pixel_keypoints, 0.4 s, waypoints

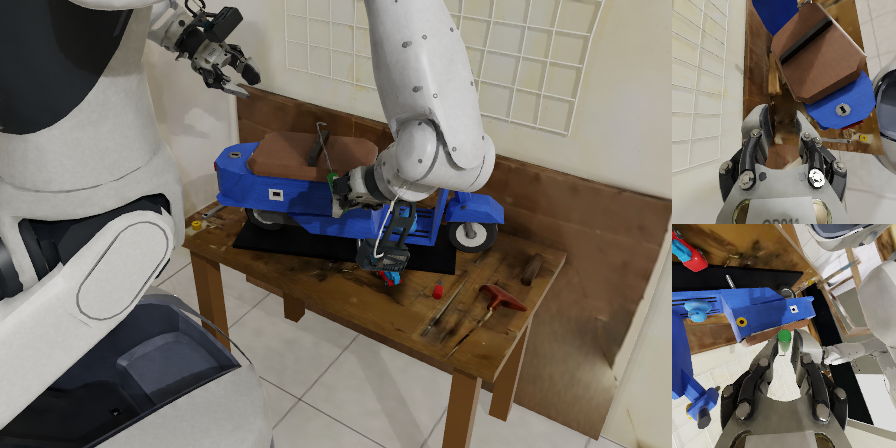R 9 -35 934, -48 20 85, -88 -11 -47, 16. L -160 -257 1150, 80 59 13, -51 78 -37, 33. Camera 684, 0 -84 -55

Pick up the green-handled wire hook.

R544392525510422521499417530 L363237500408312508422282492
